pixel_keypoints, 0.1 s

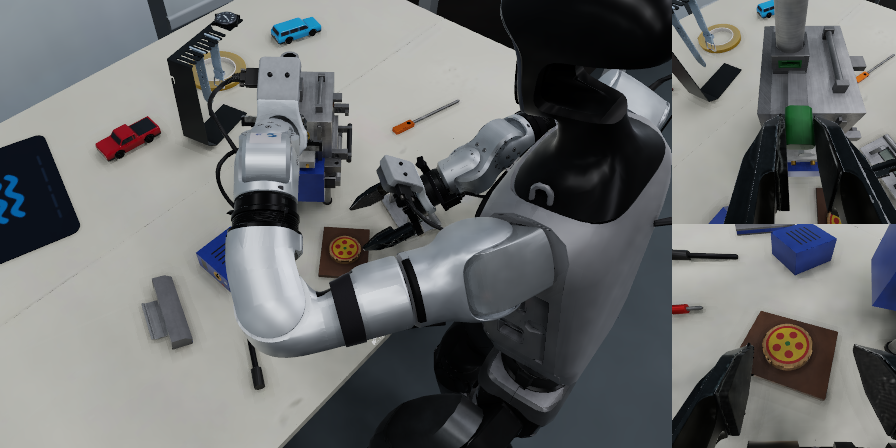R 41 2 835, -85 46 25, -24 -77 59, 68. L -61 -136 756, 5 -36 93, 100 4 -4, 18. Camera 711, 0 -61 -79

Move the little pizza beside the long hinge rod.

R602449499540545496522473500 L441379500462349501447348500
